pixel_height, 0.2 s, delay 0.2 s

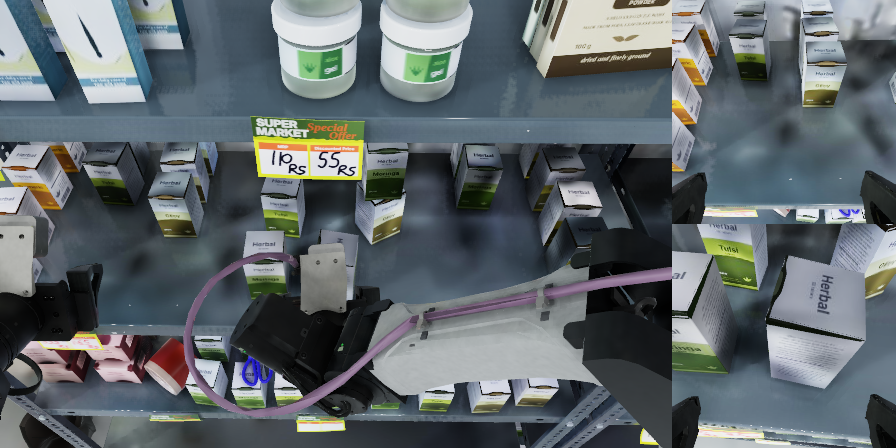R -17 582 353, -5 55 83, 100 -4 8, 86. L -321 492 330, 1 47 88, 100 0 -1, 77. Camera 672, 0 77 63, 100 0 0

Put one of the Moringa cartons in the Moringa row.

R271286103516506502501 L060273180500500500501
